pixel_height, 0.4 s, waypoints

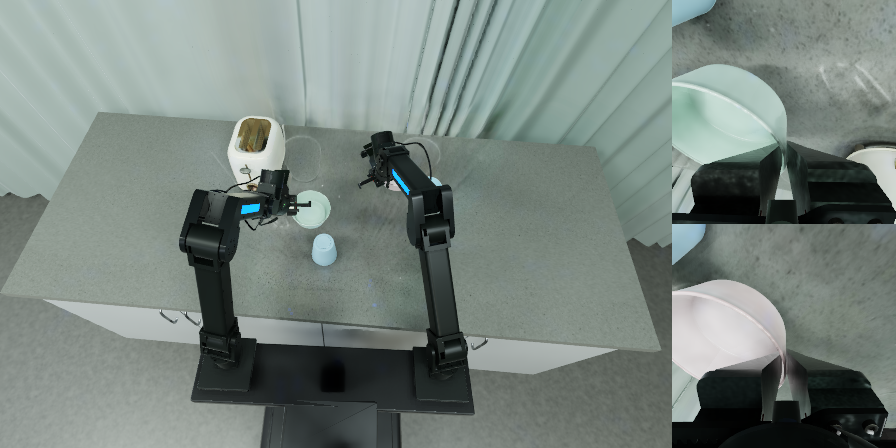R 153 979 715, 4 91 42, -89 22 -39, 3. L -130 974 605, 26 83 49, -96 22 15, 3. Camera 1072, 0 87 49, 100 0 0

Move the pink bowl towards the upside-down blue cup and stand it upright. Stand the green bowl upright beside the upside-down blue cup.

R383177098501502499497 L292206100499501500497
